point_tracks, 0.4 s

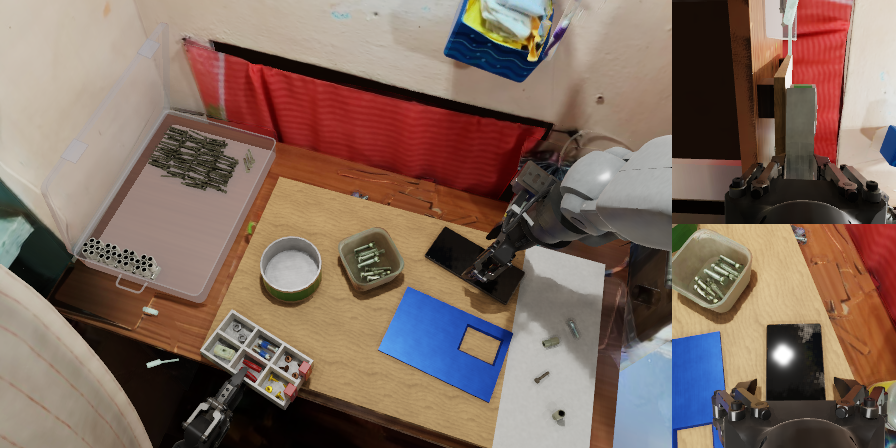R 236 54 930, -28 32 91, 57 -70 42, 89. L -141 232 846, 53 -73 43, 0 -51 -86, 30. Camera 896, 0 -51 -86
0: (518.1, 235.0, 0.821)
1: (461.3, 280.6, 0.907)
2: (491.6, 233.5, 0.953)
10: (193.1, 448.1, 0.794)
11: (240.9, 372.0, 0.825)
12: (245.6, 381.0, 0.868)

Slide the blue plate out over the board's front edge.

0: (520.1, 231.5, 0.815)
1: (462.6, 277.5, 0.901)
2: (493.5, 229.9, 0.947)
10: (193.3, 448.2, 0.794)
11: (242.5, 374.9, 0.838)
12: (244.4, 378.5, 0.855)
